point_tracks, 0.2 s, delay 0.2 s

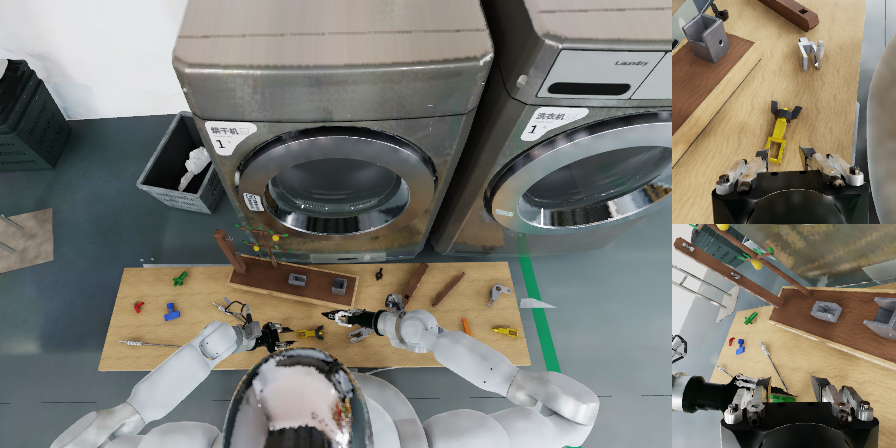R -20 273 1210, -81 -1 59, 59 5 81, 45. L -139 368 1296, 61 18 77, 32 83 -45, 32. Camera 1491, -2 -47 -88
0: (362.5, 318.9, 1.139)
1: (322.8, 314.5, 1.184)
2: (335.5, 311.8, 1.236)
10: (266.2, 337.9, 1.203)
11: (295.6, 344.2, 1.284)
12: (291.2, 328.8, 1.307)

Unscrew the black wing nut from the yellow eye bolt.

0: (362.5, 319.2, 1.139)
1: (322.8, 314.9, 1.184)
2: (335.5, 312.2, 1.236)
10: (271.2, 330.9, 1.225)
11: (299.2, 341.1, 1.302)
12: (297.0, 325.8, 1.326)
